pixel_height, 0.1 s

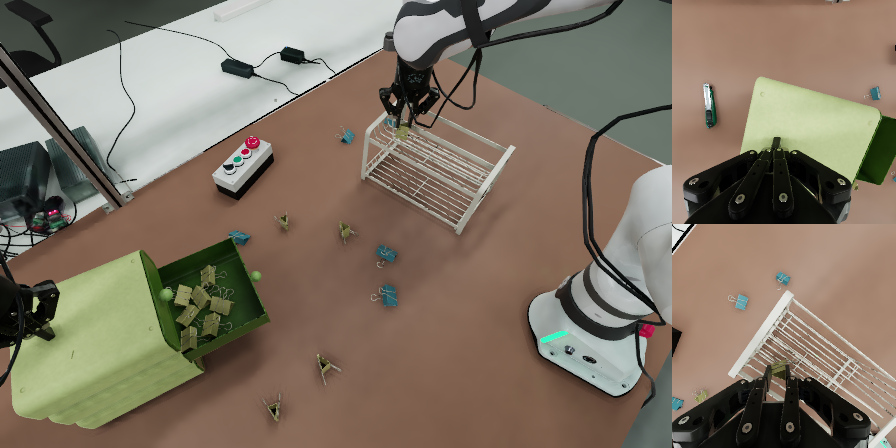R 165 586 695, 0 100 0, 100 0 -1, 26. L -437 546 173, 1 100 0, 72 -1 69, 0. Camera 780, 0 83 56, 100 0 0

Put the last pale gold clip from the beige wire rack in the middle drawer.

R404122194500500500474 L049335224500500500499
